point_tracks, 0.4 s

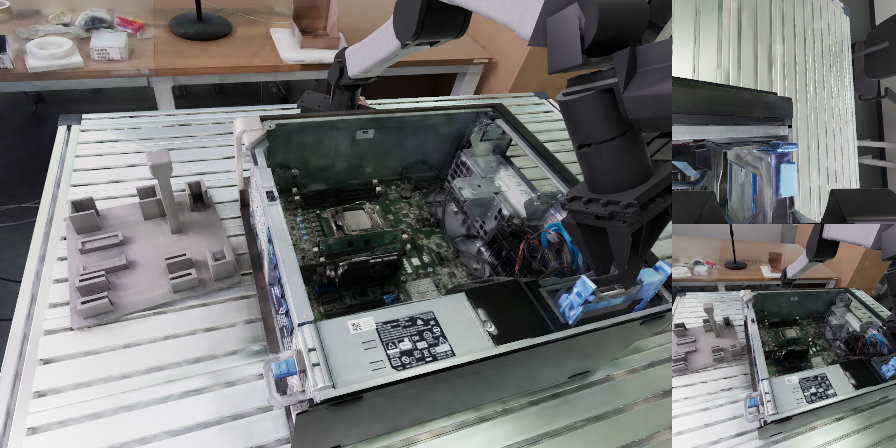R 292 53 432, 47 83 29, 29 16 -94, 24. Camera 512, 12 -68 -72
0: (578.1, 175.9, 0.397)
1: (593.9, 268.7, 0.453)
2: (632.6, 280.3, 0.411)

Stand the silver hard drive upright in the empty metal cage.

0: (556.6, 194.8, 0.421)
1: (575.2, 280.1, 0.474)
2: (590.2, 286.9, 0.456)
